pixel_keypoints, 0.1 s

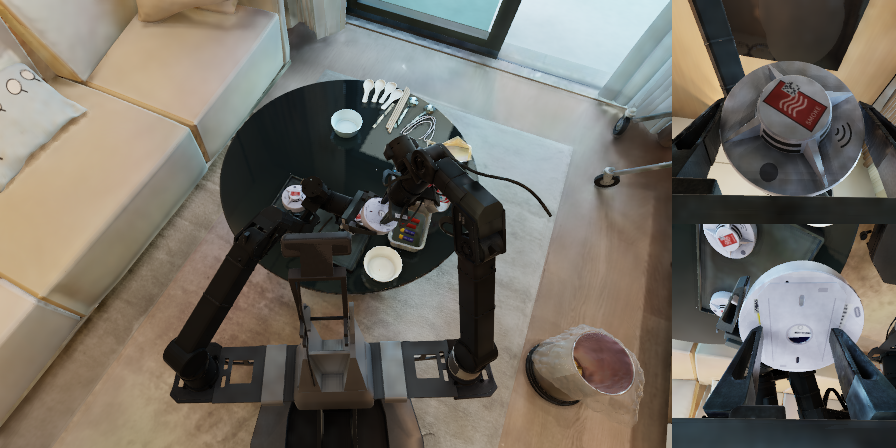R 121 -30 958, -32 39 86, -6 90 -43, 51. L 111 -16 984, 88 32 -35, 46 -72 51, 96. Camera 1129, 0 -47 -88

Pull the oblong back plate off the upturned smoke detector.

R570449500548474491547490509 L502470500548476490536506511
